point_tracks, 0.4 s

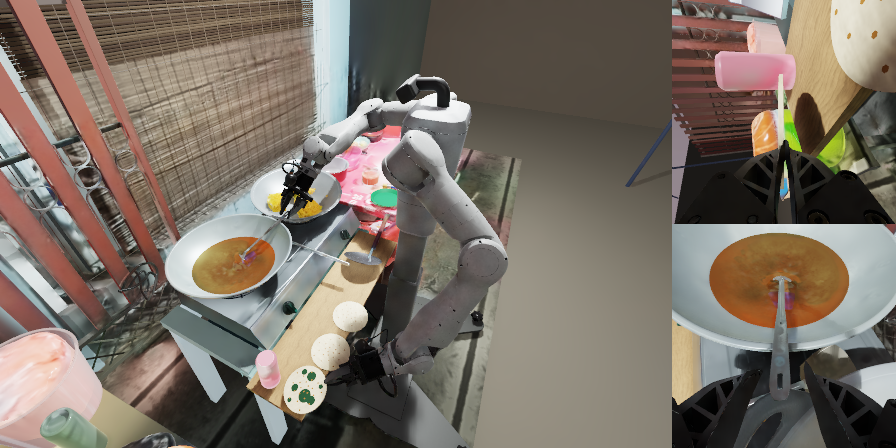R -186 -36 1113, -48 87 9, -71 -45 55, 41. L -31 425 822, -95 32 -2, 24 72 65, 3. Camera 1103, 0 -78 -62
0: (300.5, 185.1, 1.102)
1: (290.5, 217.9, 1.096)
2: (280.1, 210.7, 1.130)
10: (366.6, 367.0, 0.824)
11: (325.7, 383.3, 0.829)
12: (323.4, 380.0, 0.814)

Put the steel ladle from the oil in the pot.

0: (300.3, 185.7, 1.102)
1: (286.7, 215.9, 1.107)
2: (283.3, 213.5, 1.118)
10: (366.6, 367.0, 0.824)
11: (325.5, 383.1, 0.828)
12: (323.6, 380.2, 0.815)
